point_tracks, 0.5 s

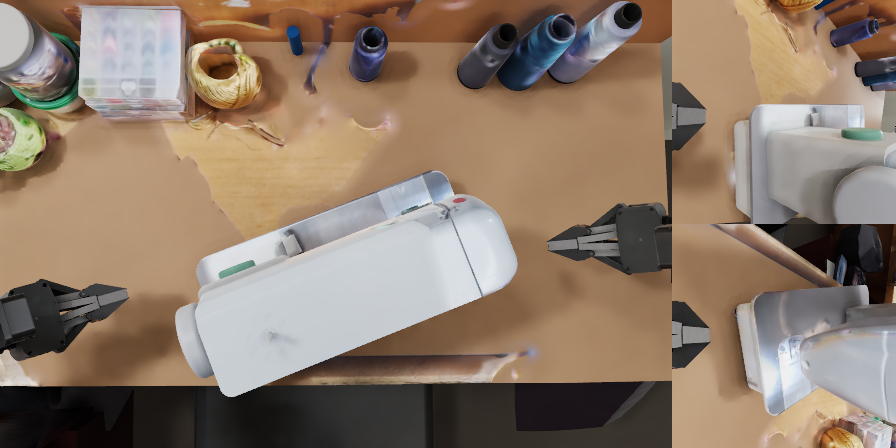R 299 26 750, -77 11 62, -15 -99 -1, 0. L -283 94 720, 69 -19 70, 32 95 -6, 0. Camera 854, 4 -6 -100
0: (665.0, 235.3, 0.676)
1: (563.1, 251.5, 0.751)
2: (560.9, 236.6, 0.750)
10: (9.6, 327.8, 0.635)
11: (115.2, 305.6, 0.719)
12: (110.6, 290.6, 0.720)

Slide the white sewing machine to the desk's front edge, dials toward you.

0: (657.8, 232.2, 0.682)
1: (558.5, 252.3, 0.757)
2: (555.5, 237.7, 0.757)
10: (23.3, 327.7, 0.643)
11: (126.6, 308.5, 0.727)
12: (122.5, 293.4, 0.728)
